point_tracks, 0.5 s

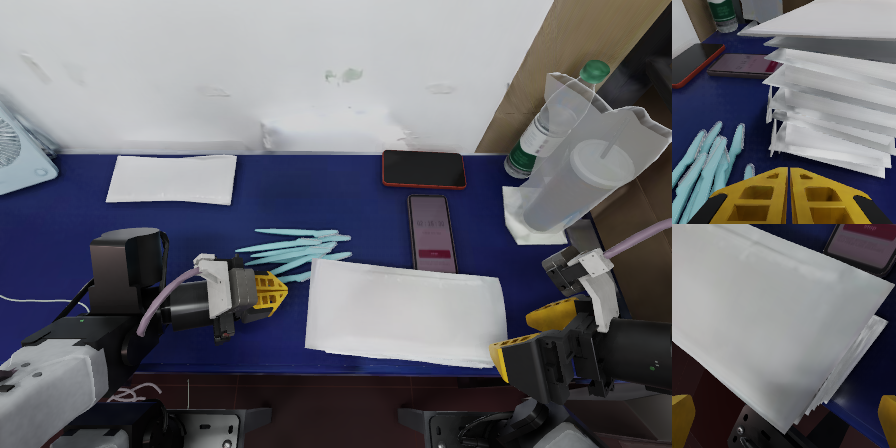R 217 131 393, -61 12 79, 77 -17 62, 94. L -79 94 461, 92 -7 38, 22 90 -37, 0. Camera 539, 0 -46 -89
0: (659.5, 354.2, 0.299)
1: (497.4, 355.3, 0.358)
2: (539.1, 318.4, 0.429)
10: (183.3, 306.4, 0.415)
11: (279.8, 299.4, 0.457)
12: (277.6, 285.2, 0.465)

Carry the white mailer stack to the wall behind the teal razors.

0: (630.9, 357.1, 0.330)
1: (485.8, 359.8, 0.373)
2: (515.8, 323.4, 0.455)
10: (212.1, 310.1, 0.442)
11: (302.6, 311.7, 0.470)
12: (301.4, 297.7, 0.479)
